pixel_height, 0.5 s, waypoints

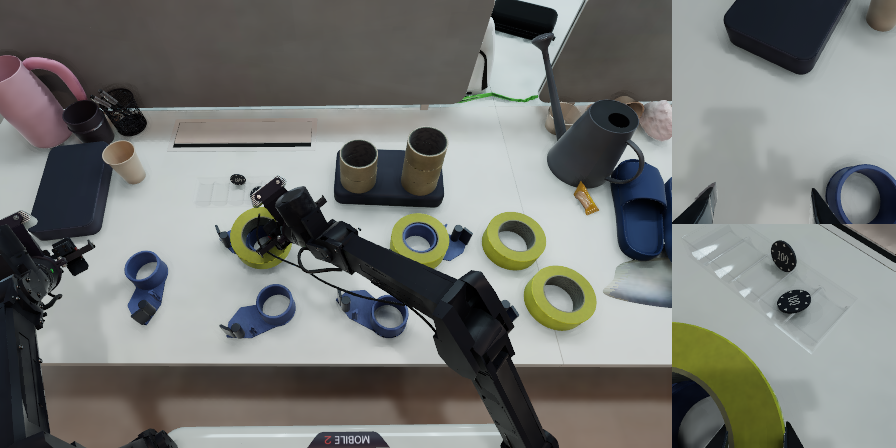R -137 746 461, -50 62 60, 73 -6 68, 26. L -518 661 322, -40 71 58, 82 0 57, 48. Camera 849, -2 86 51, 100 2 0

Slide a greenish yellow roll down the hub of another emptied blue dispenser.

R279216085492500496485 L053263189500501500502
